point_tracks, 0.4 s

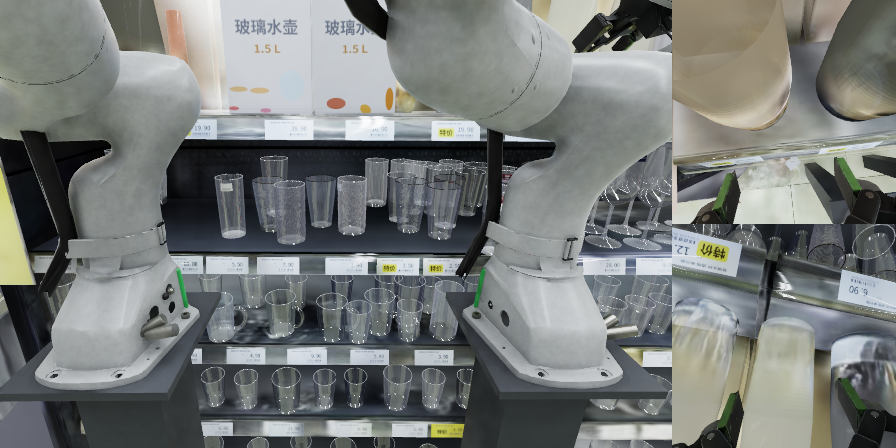R 476 -304 703, -3 34 94, -95 29 -14, 88. L -523 -298 701, 0 65 76, 100 -1 1, 88. Camera 357, 1 -94 -35
0: (645.8, 1.2, 0.591)
1: (618.5, 52.2, 0.711)
2: (568.7, 65.8, 0.696)
10: (8.5, -11.2, 0.610)
11: (80.8, 61.5, 0.702)
12: (21.9, 62.0, 0.701)

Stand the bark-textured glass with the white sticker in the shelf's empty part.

0: (599.6, -31.5, 0.560)
1: (573.6, 39.4, 0.678)
2: (565.4, 64.6, 0.616)
